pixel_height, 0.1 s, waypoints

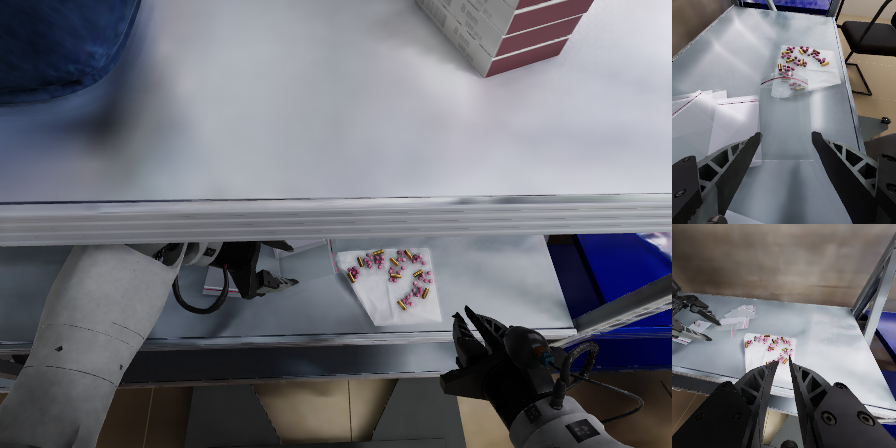R 188 524 139, -18 58 79, 98 2 21, 19. L -61 635 256, 65 75 9, 19 -5 -98, 67. Camera 668, 2 88 47, 100 -3 0

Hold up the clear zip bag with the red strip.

R464316144500500500501 L283268032499501489487
